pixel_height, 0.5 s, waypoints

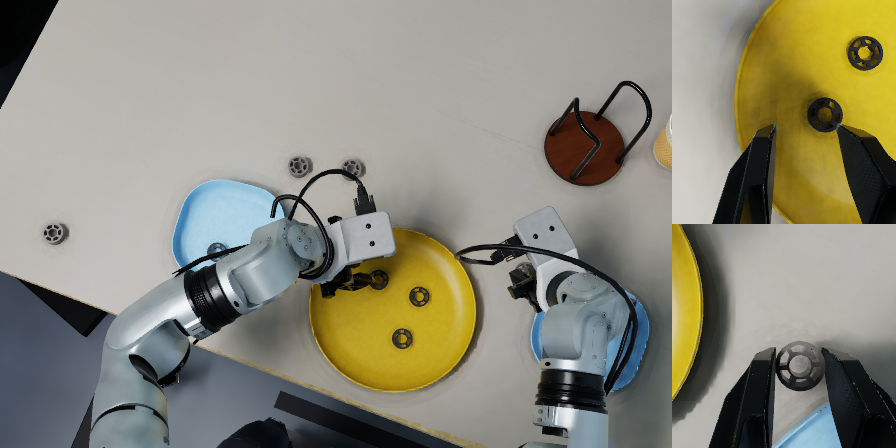R 227 974 238, -21 87 45, 90 0 44, 25. L 35 977 248, 55 83 10, 19 0 -98, 36. Camera 1017, 0 96 29, 100 0 0

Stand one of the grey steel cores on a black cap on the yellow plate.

R466293057501483501490 L315187054503463492506
